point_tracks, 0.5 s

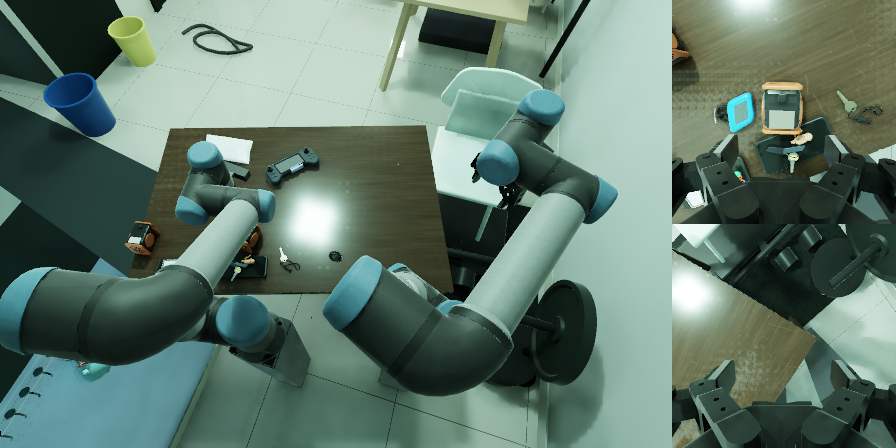R 391 -81 916, 2 48 88, 53 74 -42, 85. L -314 -31 1109, 1 47 88, 91 35 -20, 77. Camera 1172, -1 -47 -88
0: (506.8, 163.0, 0.810)
1: (474.3, 178.2, 0.938)
2: (503.0, 207.0, 0.894)
10: (224.0, 193.0, 1.003)
11: (248.6, 219.6, 1.100)
12: (221.7, 208.7, 1.119)

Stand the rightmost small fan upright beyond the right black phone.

done
